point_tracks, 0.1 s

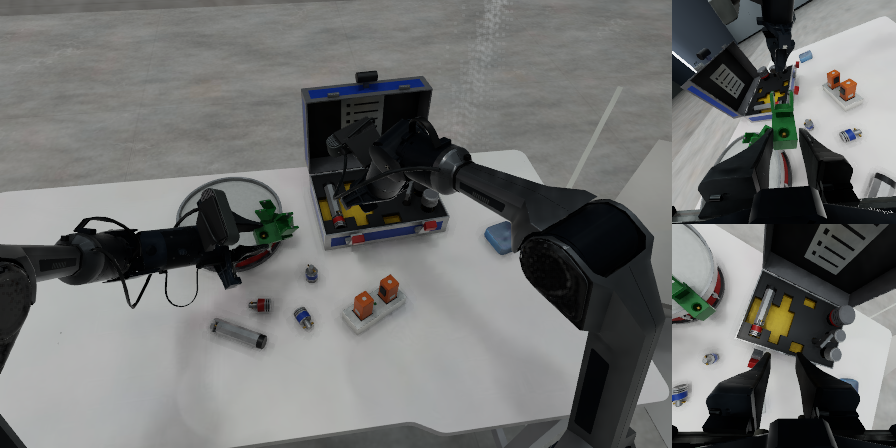R 68 -51 805, -7 22 97, 86 -48 17, 30. L -127 21 745, 72 -10 69, 37 89 -26, 32. Camera 723, 2 -65 -76
0: (387.2, 171.8, 0.688)
1: (362.8, 201.5, 0.800)
2: (387.0, 188.2, 0.809)
10: (187.4, 246.6, 0.662)
11: (262.6, 251.4, 0.739)
12: (252.1, 222.5, 0.752)

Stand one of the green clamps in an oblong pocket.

0: (383.0, 171.3, 0.678)
1: (355.1, 206.8, 0.785)
2: (376.6, 189.2, 0.800)
10: (188.4, 248.4, 0.667)
11: (259.7, 244.9, 0.748)
12: (255.7, 233.8, 0.753)
